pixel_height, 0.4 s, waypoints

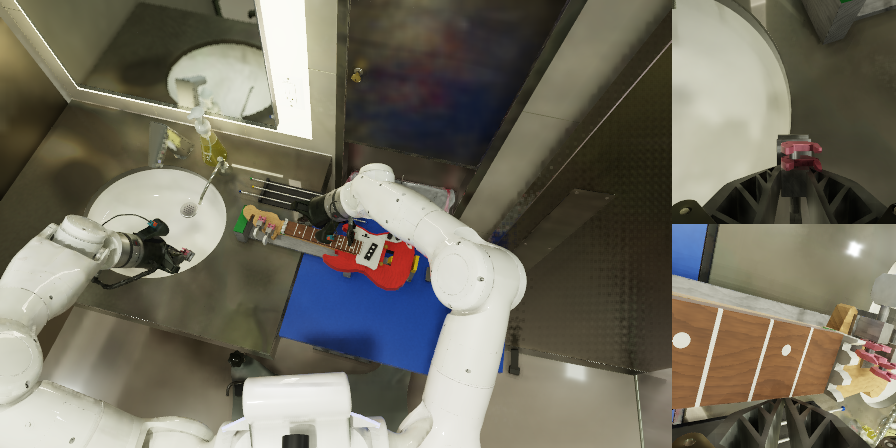R -78 985 495, -60 78 15, -80 -60 -6, 0. L -373 995 401, 34 89 30, 79 -10 -60, 14. Camera 1083, 1 90 44, 100 -1 0

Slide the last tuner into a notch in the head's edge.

R300222099500500500500 L241229111478464524486
